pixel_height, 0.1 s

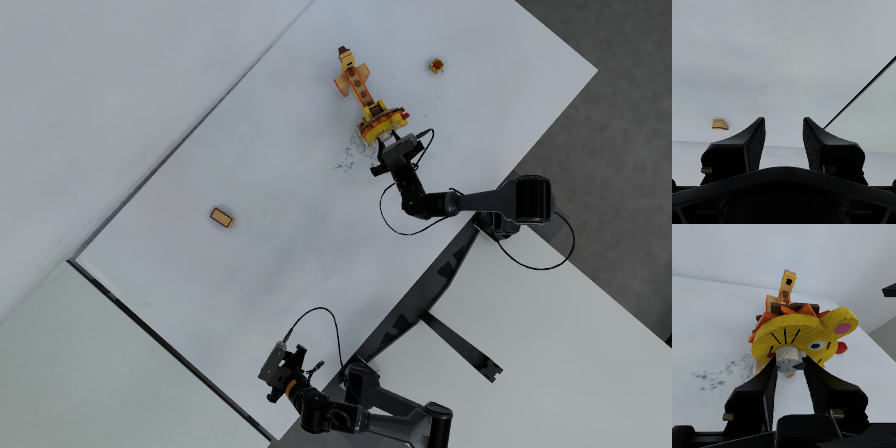R 132 1211 273, -26 48 84, 84 -32 45, 34. L -154 1170 -284, -49 82 29, -51 0 -86, 39. Camera 1340, 0 100 4, 100 0 0

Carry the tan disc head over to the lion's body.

R388139127500501500466 L275359171500500500501
